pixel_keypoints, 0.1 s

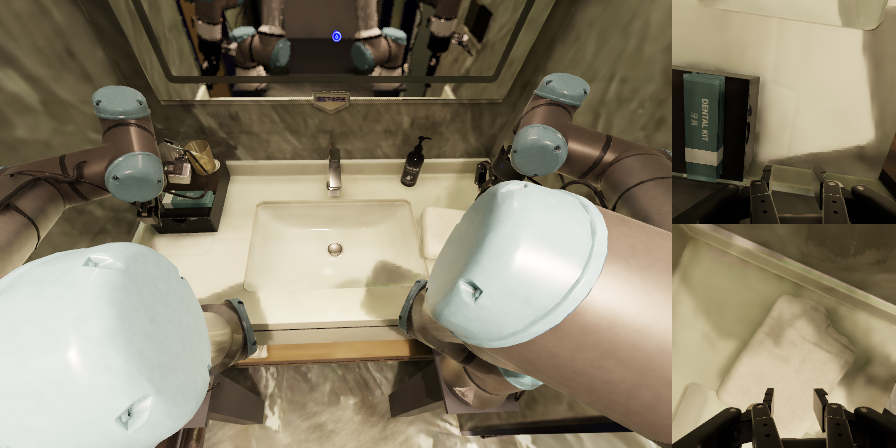R 391 -53 749, 0 58 81, 45 73 -52, 42. L -442 -21 714, -28 58 76, 18 81 -55, 42. Camera 751, 2 -60 -80

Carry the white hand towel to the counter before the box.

R680460602652489586667510596 L312437500321505497325471503
